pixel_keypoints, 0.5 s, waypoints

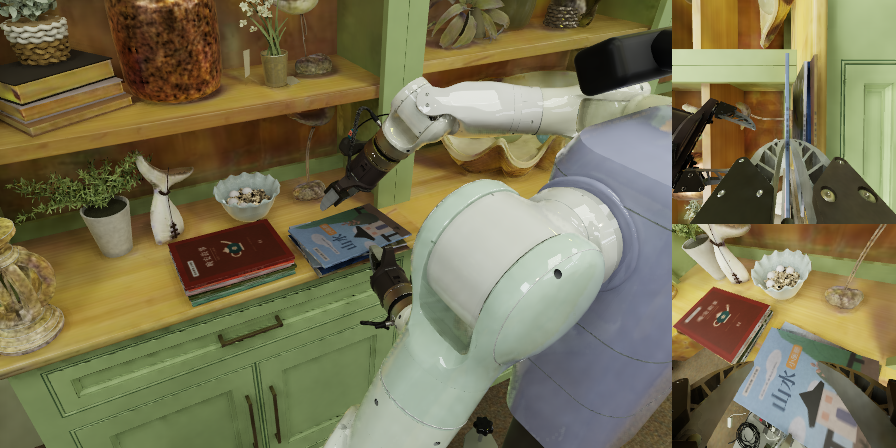R 1 -49 1068, -55 52 65, 58 -32 75, 78. L 78 61 1061, -29 -53 80, 0 83 55, 5. Camera 677, 0 -83 -56

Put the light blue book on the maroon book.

R533417500 L529578458510530461510519464
